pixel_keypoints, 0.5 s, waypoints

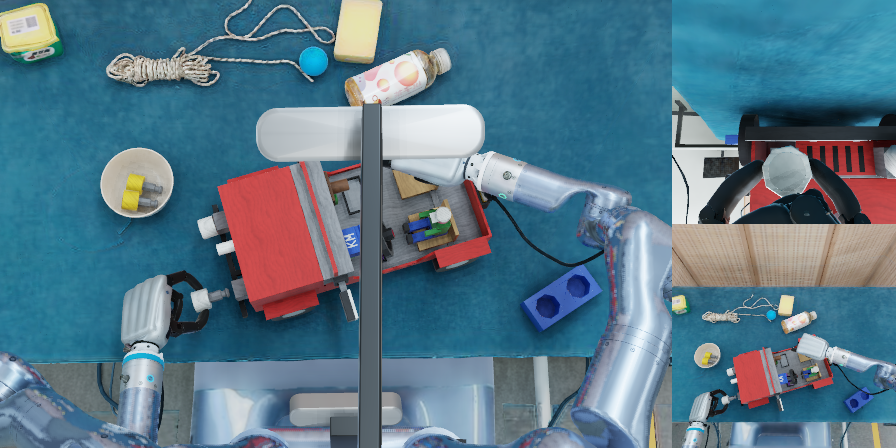R 107 -81 1266, -30 46 84, -93 -35 -14, 28, tips -31 99 111, -51 120 134, -53 87 95, -55 85 65, -70 83 53. L -207 120 1292, 83 -13 55, -30 -93 23, 31, tips 21 99 116, 45 121 138, 38 76 82, 48 75 63, 62 70 51. Camera 1346, 0 -25 -97

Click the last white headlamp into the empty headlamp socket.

R597396513607422522579426529t500500499i500500500 L293637500366606497368625503t500500500r500500500l500500500
